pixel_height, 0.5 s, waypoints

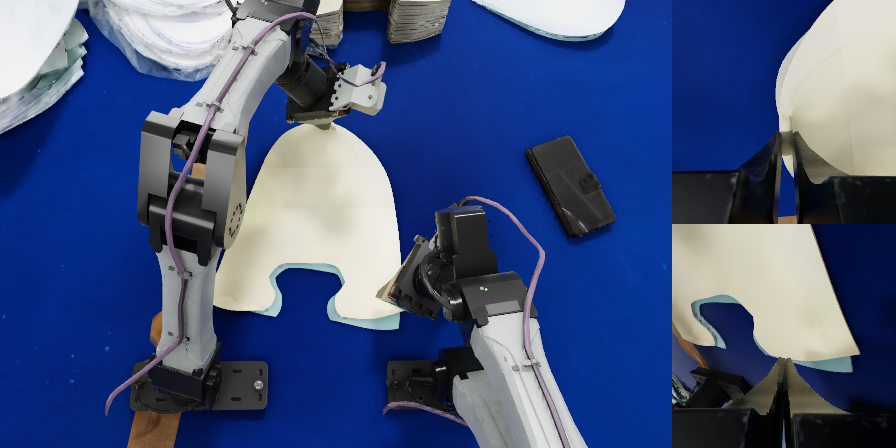R 90 813 134, -40 87 29, 77 49 -40, 0. L 1 794 408, 55 83 -10, -22 3 -98, 9. Camera 865, 2 96 28, 100 -2 0

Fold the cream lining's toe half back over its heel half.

L335129058494509499491
